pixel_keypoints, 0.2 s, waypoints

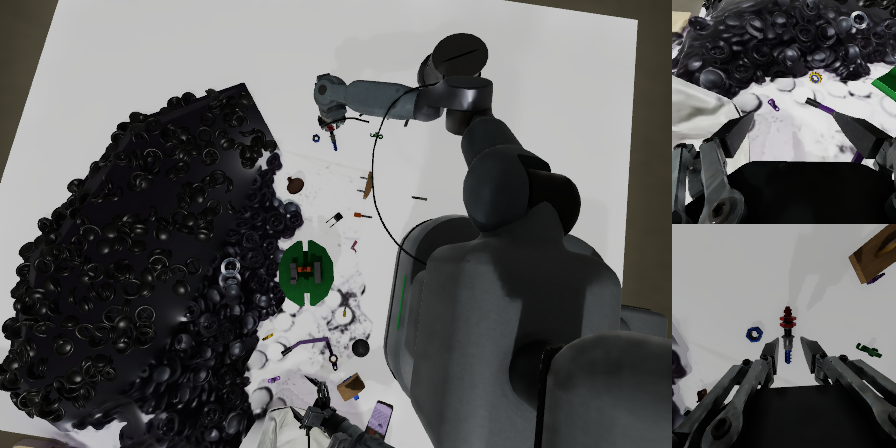R -15 -346 1174, 0 3 100, 97 -26 1, 32. L -122 527 1020, -73 -27 63, 43 -89 12, 101. Camera 1187, 0 -12 -99

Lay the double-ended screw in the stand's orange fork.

R496342514490362512501358512
